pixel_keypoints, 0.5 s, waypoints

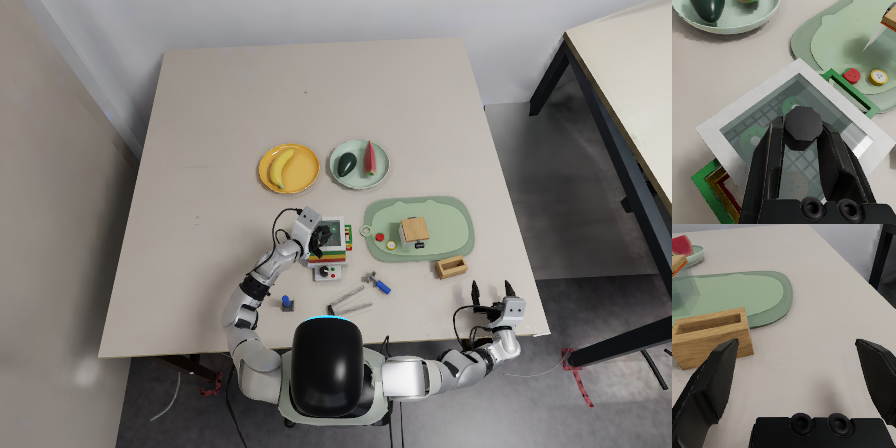R 417 162 1085, -2 -85 53, 100 1 5, 82. L -28 20 1096, 59 -33 74, 74 60 -32, 22. Camera 1095, -1 -47 -88

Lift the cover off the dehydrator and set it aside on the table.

R664654500 L442544444475517453469511447
